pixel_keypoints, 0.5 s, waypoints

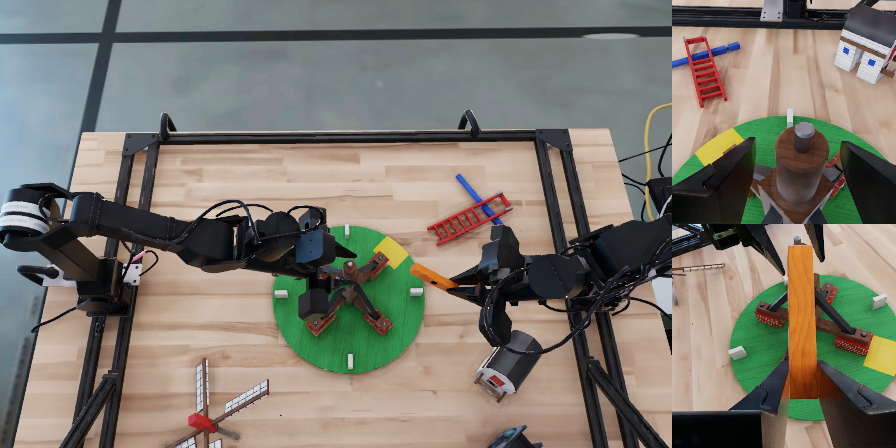R 191 100 840, -80 13 58, 27 -79 55, 14. L 23 79 911, 87 19 46, 3 91 -42, 45. Camera 1022, -1 -41 -91

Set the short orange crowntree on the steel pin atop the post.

R651545552578583503579576504 L434546487498593486498536489
